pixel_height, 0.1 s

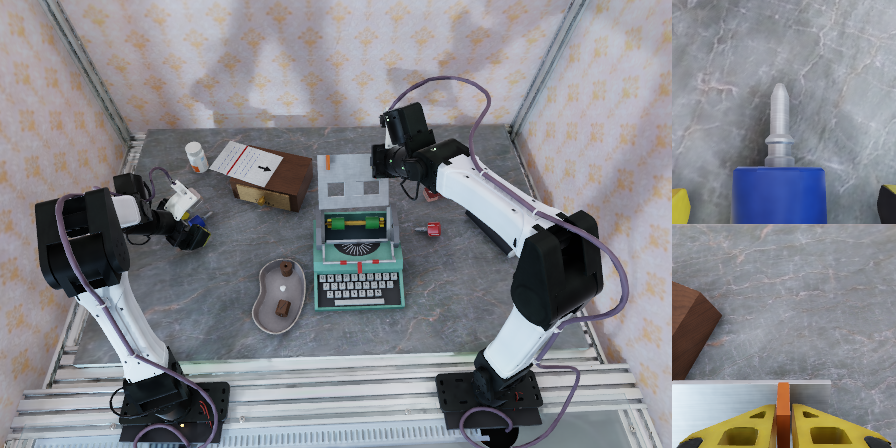R 109 647 603, -22 70 68, 97 13 18, 5. L -342 848 563, 43 77 47, 74 -1 -68, 78. Camera 866, 1 83 56, 100 -1 0

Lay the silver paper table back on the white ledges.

R381167197500500500495 L195225018500500500501
